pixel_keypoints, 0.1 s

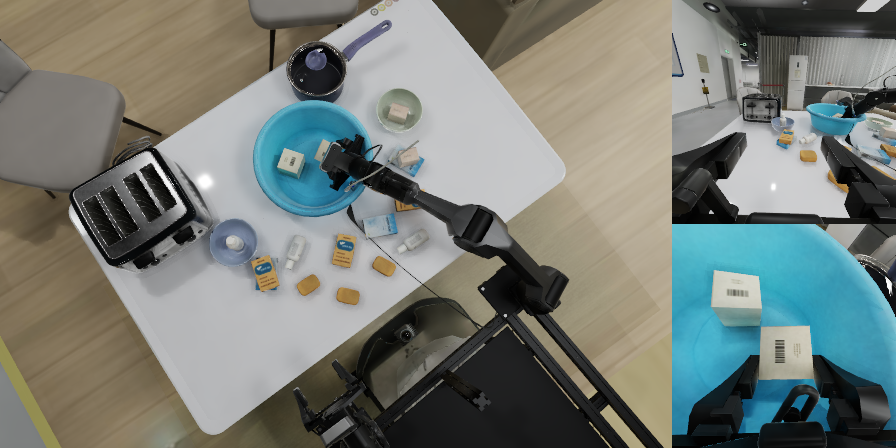R -5 -186 1241, -48 -34 81, 45 -89 -11, 58. L -41 350 1011, -57 -81 13, 82 -56 10, 88. Camera 1258, 0 -16 -99

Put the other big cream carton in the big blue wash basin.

R516410489485406482497370479
